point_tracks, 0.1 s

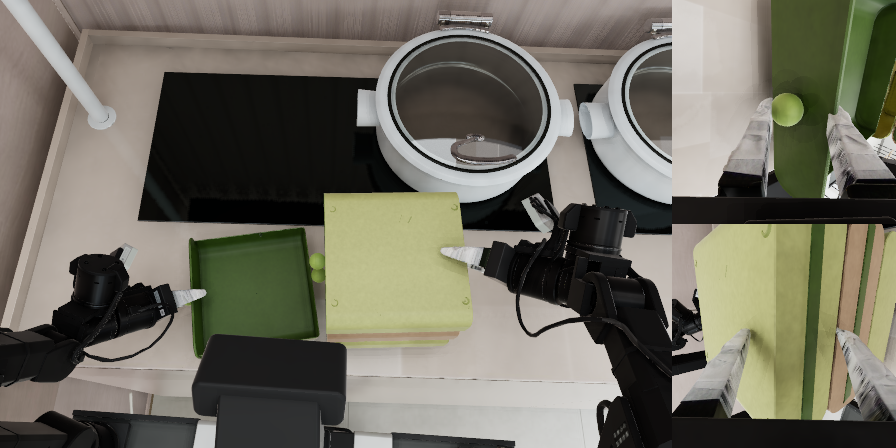R 178 47 716, -72 -16 67, 62 28 73, 72. L -243 121 832, 58 -11 81, 74 -36 -57, 40. Camera 885, 2 -37 -93
0: (545.4, 276.6, 0.635)
1: (446.1, 248.9, 0.682)
2: (474.6, 264.0, 0.749)
10: (122.7, 315.9, 0.735)
11: (199.9, 292.2, 0.815)
12: (179.4, 302.1, 0.849)

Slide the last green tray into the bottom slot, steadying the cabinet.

0: (544.1, 277.9, 0.639)
1: (445.5, 250.2, 0.686)
2: (474.0, 264.8, 0.753)
10: (127.0, 316.8, 0.735)
11: (197.2, 297.0, 0.826)
12: (190.3, 300.3, 0.838)
